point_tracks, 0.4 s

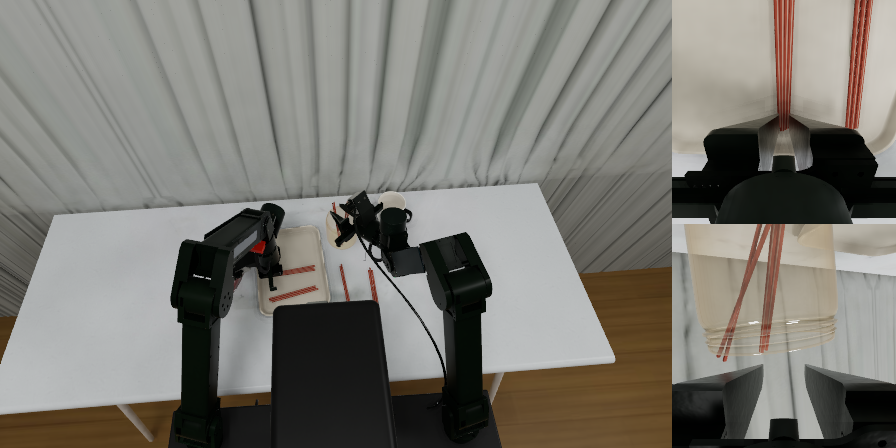R 6 -34 1081, -73 -45 52, -68 55 -48, 34. L -168 132 1108, 1 55 83, 19 82 -54, 10. Camera 1011, -1 -55 -83
0: (373.7, 232.2, 1.018)
1: (345.2, 205.6, 1.094)
2: (331.2, 216.6, 1.068)
10: (266.8, 250.7, 1.008)
11: (274.0, 277.9, 1.100)
12: (272.8, 268.1, 1.116)

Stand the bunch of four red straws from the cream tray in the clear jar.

0: (374.5, 232.7, 1.019)
1: (346.1, 206.3, 1.095)
2: (332.1, 217.2, 1.069)
10: (266.2, 245.2, 0.988)
11: (273.7, 272.0, 1.082)
12: (273.1, 265.3, 1.093)
